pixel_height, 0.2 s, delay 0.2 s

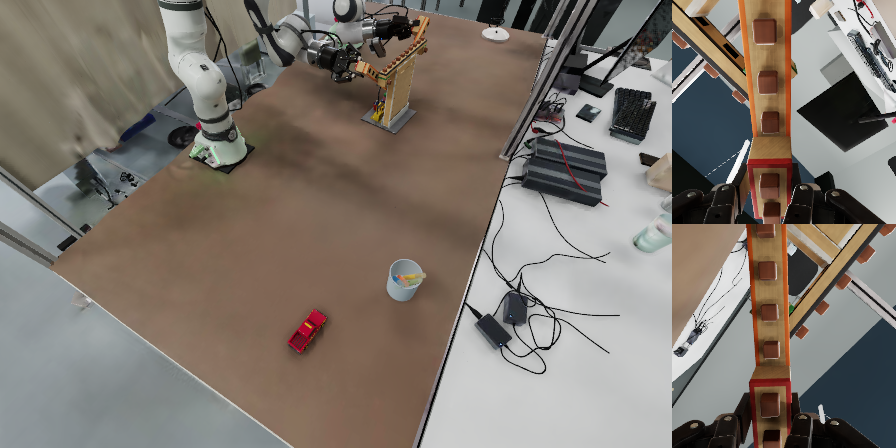R 83 554 1050, 76 -7 -64, 37 -77 52, 36. L 325 552 1376, 91 -22 -34, 38 77 52, 37. Camera 850, -1 82 58, 100 1 0

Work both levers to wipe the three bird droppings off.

R362069297500500500501 L417026297500500500499
